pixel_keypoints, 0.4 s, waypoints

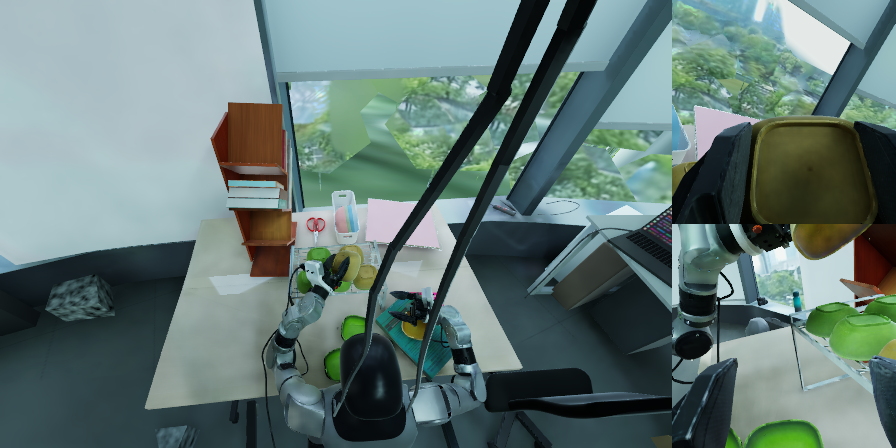R 170 238 848, -97 -25 4, 19 -63 75, 63. L 13 99 827, 48 -75 45, 74 8 -66, 48. Camera 1021, -1 -67 -74

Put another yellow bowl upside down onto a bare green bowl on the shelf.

R626672466581676525587633508 L492595540507553604500552559
